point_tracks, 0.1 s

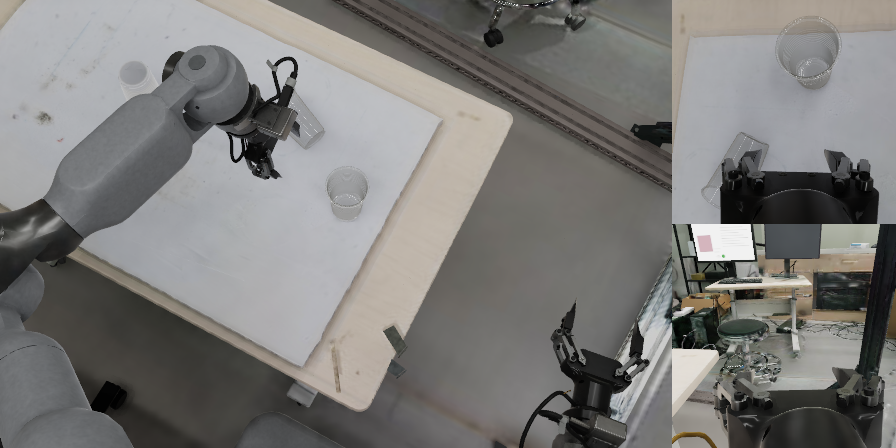R 392 129 1147, 33 -76 56, 94 32 -11, 88. L -78 -112 1284, 28 23 93, -40 91 -11, 71. Camera 1271, 0 -33 -94
0: (593.8, 384.6, 1.079)
1: (569.6, 300.2, 1.153)
2: (642.1, 325.0, 1.141)
10: (260.8, 129.9, 1.172)
11: (276.7, 180.7, 1.279)
12: (299.3, 130.2, 1.289)

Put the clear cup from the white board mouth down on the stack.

10: (279.1, 113.0, 1.174)
11: (282.0, 163.9, 1.283)
12: (310.9, 118.1, 1.294)
